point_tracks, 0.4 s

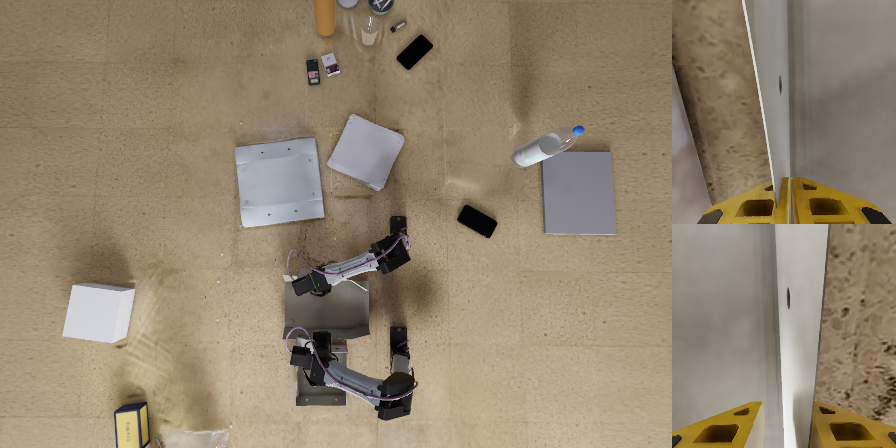R -50 222 1157, 0 23 97, 1 -97 23, 18. L -51 444 1139, 0 -8 100, 0 -100 -8, 1. Camera 1237, 0 -8 -100
0: (322.2, 277.8, 1.040)
1: (323.6, 284.0, 1.153)
2: (323.8, 274.3, 1.161)
10: (321.6, 351.9, 1.019)
11: (323.2, 333.5, 1.138)
12: (323.2, 338.7, 1.139)

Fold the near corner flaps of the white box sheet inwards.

0: (346.5, 281.7, 1.036)
1: (345.1, 290.4, 1.146)
2: (345.8, 274.8, 1.160)
10: (321.4, 351.7, 1.019)
11: (322.9, 333.5, 1.138)
12: (322.9, 338.4, 1.139)
